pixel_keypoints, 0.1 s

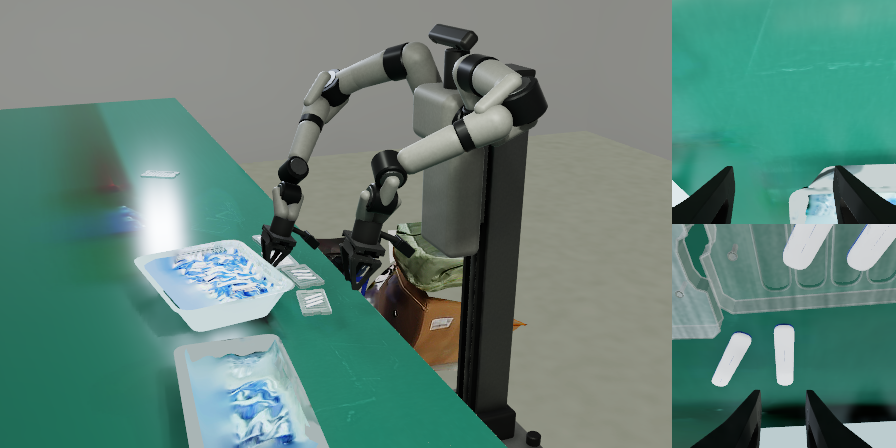R -173 106 2058, -33 92 21, 36 32 -88, 21. L 36 117 1659, -25 93 26, 26 32 -91, 47. Camera 839, 0 -94 -34

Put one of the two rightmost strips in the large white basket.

R447498500430558501436568498 L533503499523594497513574500
